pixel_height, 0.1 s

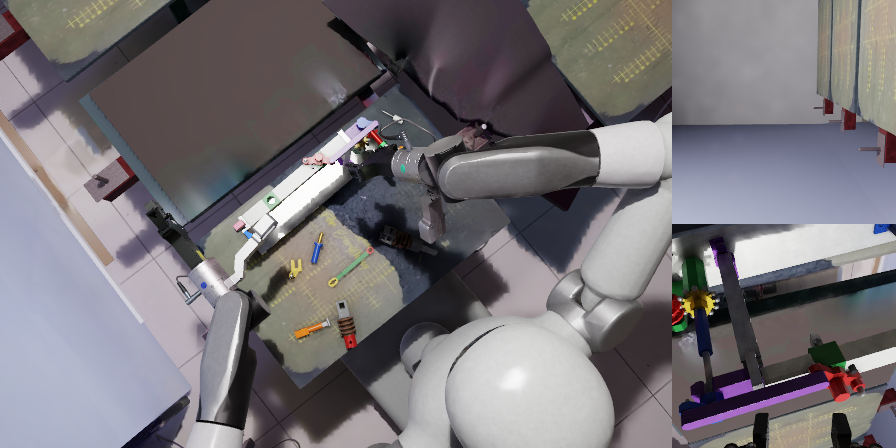R 52 1019 198, -46 86 20, -78 -28 -56, 38. L -329 1019 110, -64 3 77, 4 100 -1, 19. Camera 1302, 0 100 8, 100 0 0

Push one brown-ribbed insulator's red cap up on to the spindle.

R362174264497501494501 L155209282500500500499
